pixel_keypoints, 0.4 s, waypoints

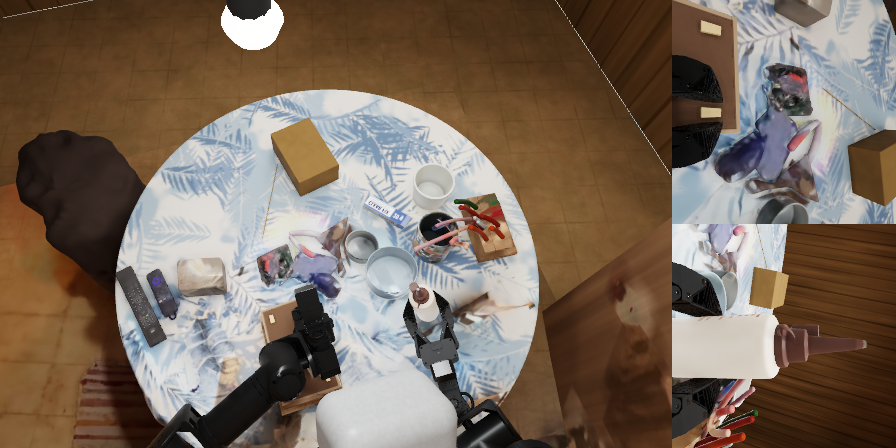R 206 175 1226, -20 -86 47, 94 -30 -14, 53. L -75 207 1281, -20 -25 95, 95 -27 13, 19. Camera 1348, 0 -42 -91

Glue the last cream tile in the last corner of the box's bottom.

R604682508581612503594608514 L477654496478619497460627496
